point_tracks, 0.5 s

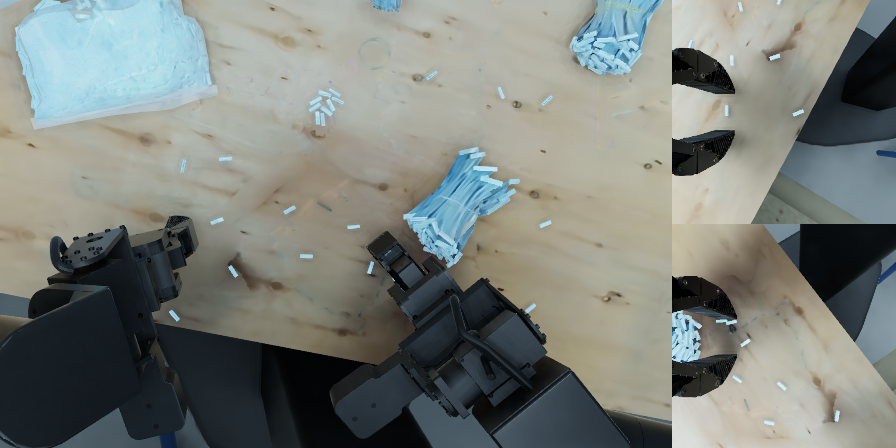R 64 44 888, -23 -28 93, -58 -73 -36, 44. L -190 13 836, -8 -23 97, -97 24 -2, 45. Camera 850, 18 20 -96
0: (432.8, 304.9, 0.776)
1: (410.6, 284.8, 0.900)
2: (378.3, 243.0, 0.877)
10: (130.2, 270.1, 0.720)
11: (118.7, 243.9, 0.836)
12: (180.7, 228.7, 0.837)

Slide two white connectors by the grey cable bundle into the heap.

0: (403.7, 241.3, 0.758)
1: (381.2, 231.1, 0.881)
2: (360.1, 179.7, 0.858)
10: (130.9, 269.3, 0.723)
11: (120.6, 243.0, 0.839)
12: (181.0, 228.4, 0.840)
